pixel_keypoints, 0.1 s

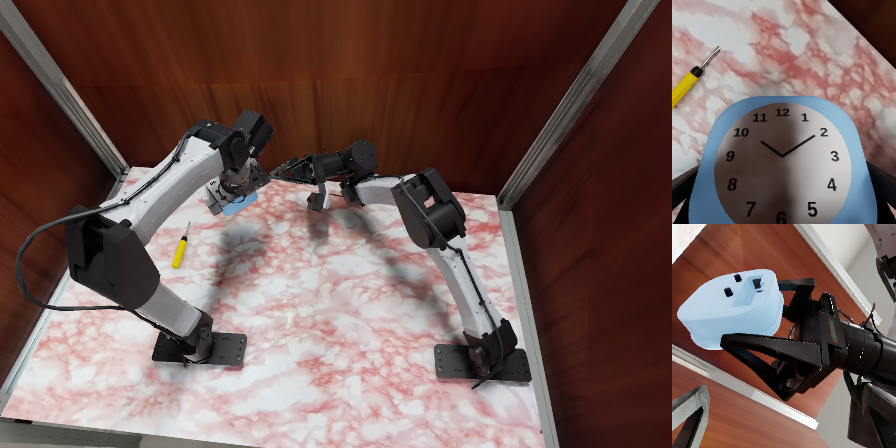R -126 -110 819, -92 23 -32, 36 13 -93, 98. L -229 -67 822, -25 24 94, 77 -54 34, 94. Camera 849, 0 -54 -84

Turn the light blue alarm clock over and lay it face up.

R510423502457441512466435509 L408441491428443491387479499
